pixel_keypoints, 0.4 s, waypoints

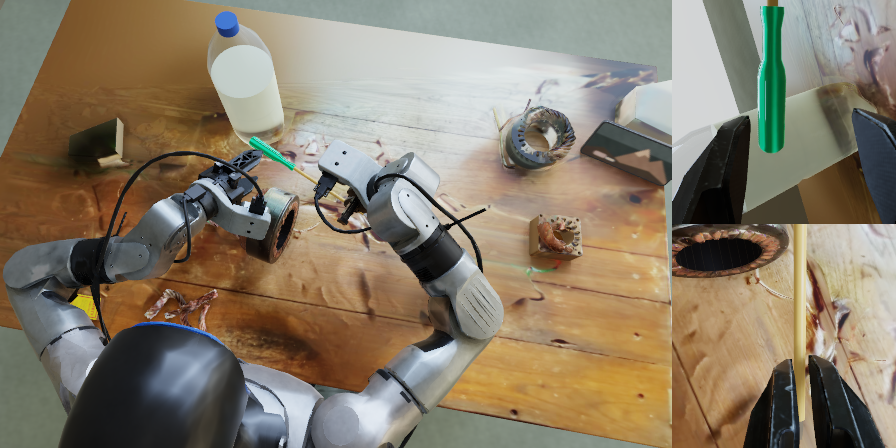R 22 -34 672, -39 9 92, 53 -79 30, 6. L -127 -88 674, 51 -52 69, -35 60 72, 46. Camera 797, 0 -30 -95

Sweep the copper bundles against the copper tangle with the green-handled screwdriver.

R553447499512472501518457498 L363469486416429482424389483
